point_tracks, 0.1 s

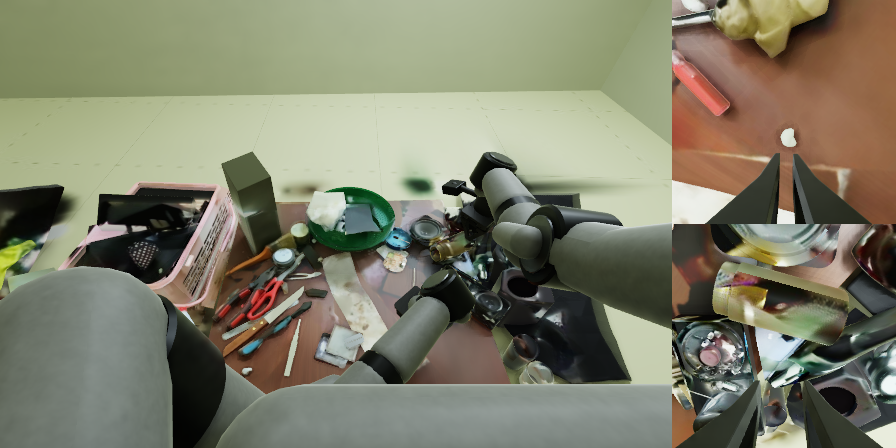R 335 23 814, -3 66 75, 76 -48 45, 27. L 188 226 725, 18 58 80, 60 58 -55, 8. Base. Camera 726, 0 -69 -72
0: (491.3, 198.4, 0.724)
1: (467.2, 238.2, 0.804)
2: (478.0, 228.9, 0.824)
10: (423.7, 306.7, 0.630)
11: (426.7, 332.4, 0.718)
12: (417.2, 322.7, 0.733)
base: (0.000, 0.000, 0.000)

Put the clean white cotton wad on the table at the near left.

0: (491.4, 198.4, 0.724)
1: (467.3, 238.1, 0.804)
2: (478.0, 228.9, 0.824)
10: (423.9, 309.1, 0.637)
11: (431.4, 339.3, 0.717)
12: (413.2, 320.8, 0.747)
base: (0.000, 0.000, 0.001)
